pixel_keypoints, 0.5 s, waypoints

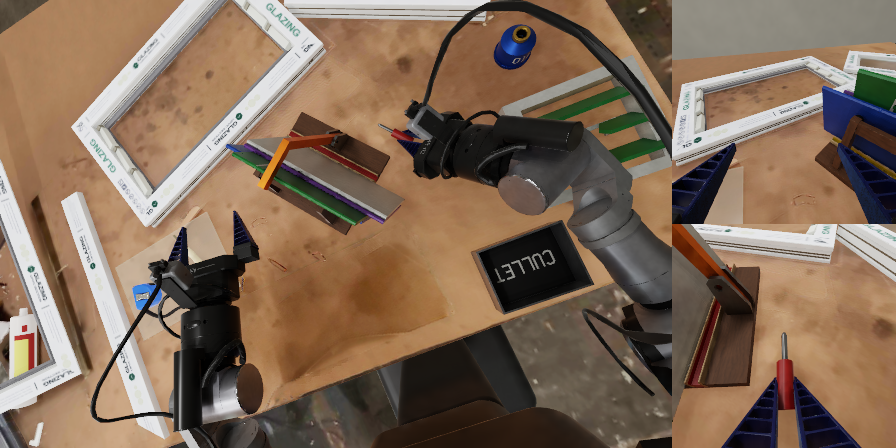R 134 -172 663, -57 -36 74, 49 -87 -4, 17. L -228 0 600, -20 -91 37, 95 -27 -17, 103. Camera 692, -22 -8 -97

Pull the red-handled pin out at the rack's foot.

R617391527566381523571368524
